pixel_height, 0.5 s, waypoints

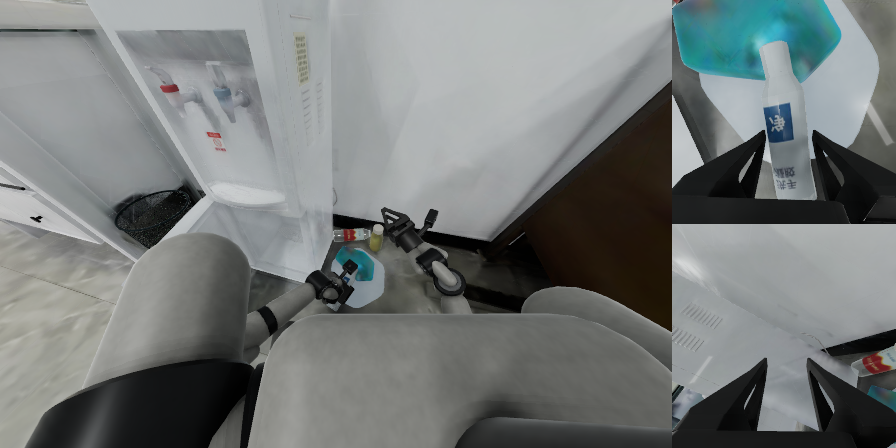R 152 399 425, -47 -13 87, 34 88 32, 49. L 24 714 336, 33 87 36, 73 1 -68, 57. Base. Camera 743, -1 72 70, 100 1 0

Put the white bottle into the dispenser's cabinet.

R386215344499499500501 L343288028501500500447 B500500500
